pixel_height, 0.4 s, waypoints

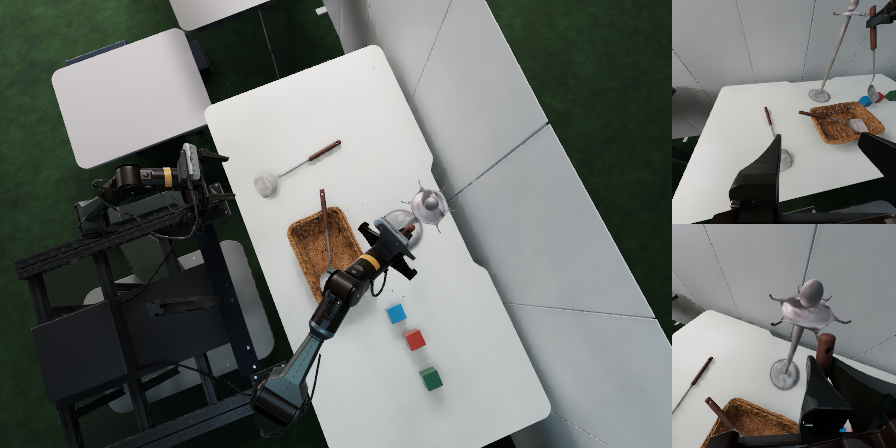R 160 868 117, 64 54 55, 69 -7 -72, 16. L -289 942 283, 87 47 17, 20 -3 -98, 98. Camera 1248, 0 99 17, 100 0 0

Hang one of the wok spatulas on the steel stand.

R406234375501502499484 L227177306
